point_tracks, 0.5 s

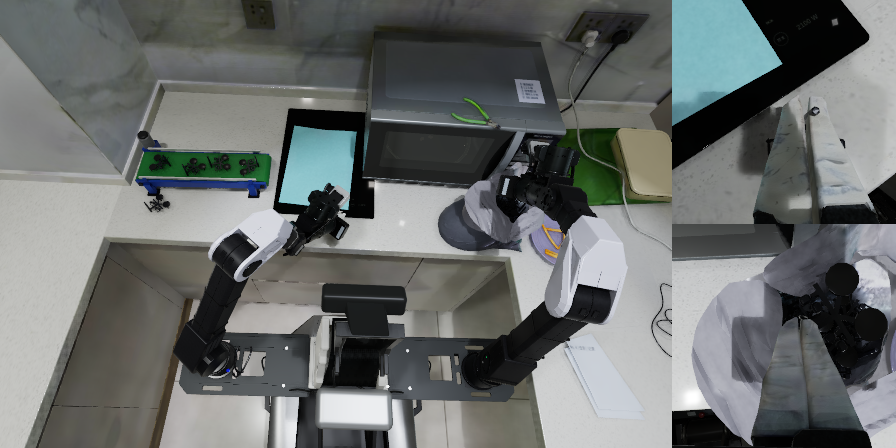R 438 -98 904, 7 -24 97, 99 15 -4, 4. L 15 -24 1025, 49 -23 84, 76 58 -28, 4. Camera 970, 2 -46 -89
0: (534.4, 191.8, 0.788)
1: (507.6, 183.6, 0.905)
2: (517.3, 185.0, 0.904)
10: (318.7, 225.4, 0.924)
11: (344.5, 218.1, 1.022)
12: (338.0, 213.2, 1.029)

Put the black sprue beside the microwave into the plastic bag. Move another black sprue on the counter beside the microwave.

0: (538.6, 194.8, 0.815)
1: (514.4, 187.0, 0.932)
2: (522.4, 188.5, 0.931)
10: (339.6, 227.1, 0.936)
11: (364.9, 221.6, 1.031)
12: (359.9, 217.0, 1.037)
